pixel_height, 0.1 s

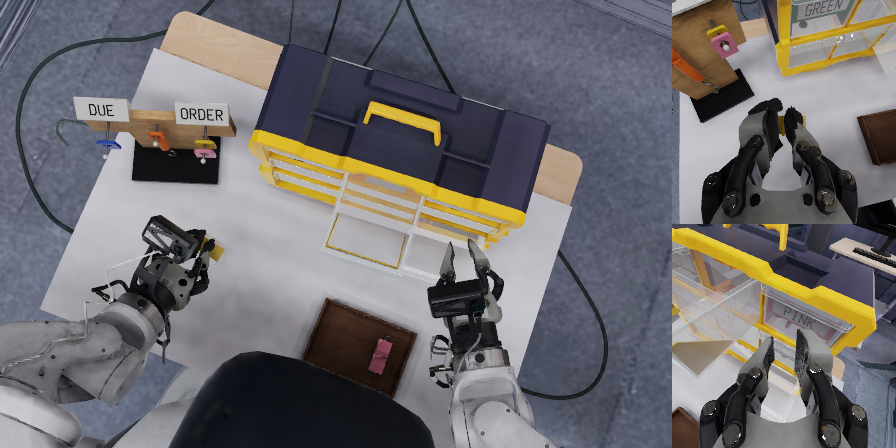R 174 1104 139, -12 14 98, 97 -20 15, 21. L -198 1188 153, 45 55 70, 84 -1 -54, 3. Camera 1376, 0 99 15, 100 0 0

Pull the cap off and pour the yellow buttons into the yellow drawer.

R463257286504490492505 L212241220508502494497
